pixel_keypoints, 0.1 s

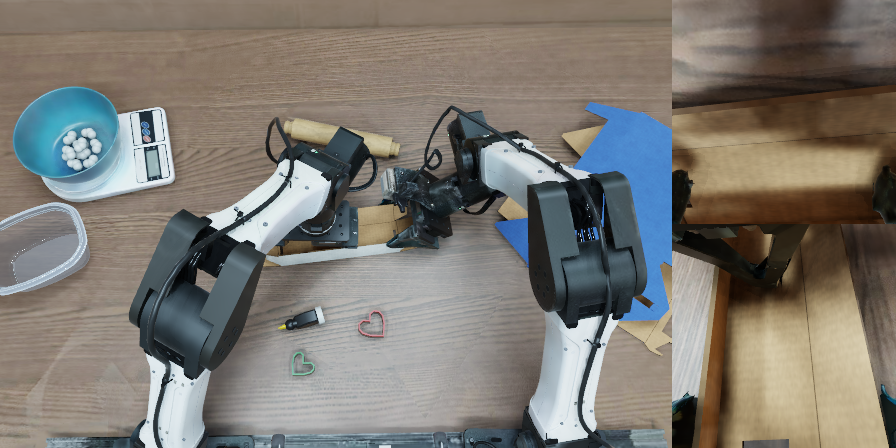R 91 -2 933, -74 39 56, -9 -87 49, 75. L -37 24 934, -6 34 94, 100 3 6, 81. Camera 900, -1 -36 -93

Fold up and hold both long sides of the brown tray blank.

R619470486560546494553477486 L481496511505542507447537506
